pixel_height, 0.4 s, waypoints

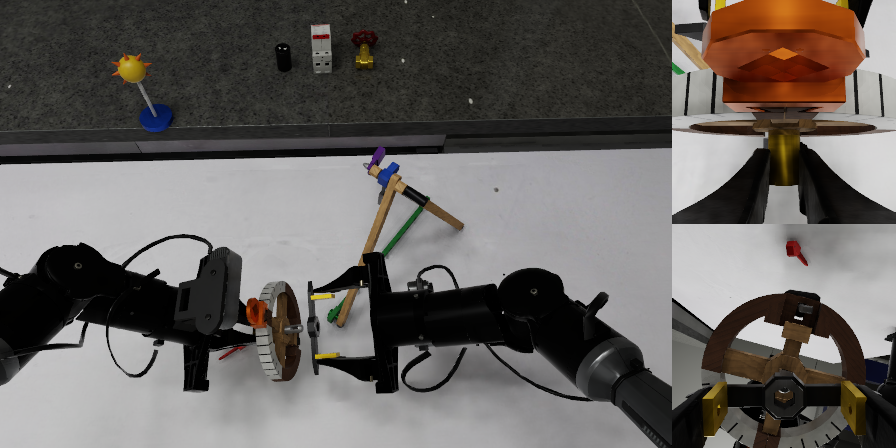R -11 537 154, -87 49 6, 8 26 -96, 74. L -99 555 153, 71 70 2, 2 1 -100, 16. Camera 710, 0 88 48, 100 0 0

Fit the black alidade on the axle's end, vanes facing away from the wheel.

R322328170501500500459 L256331155500500500484
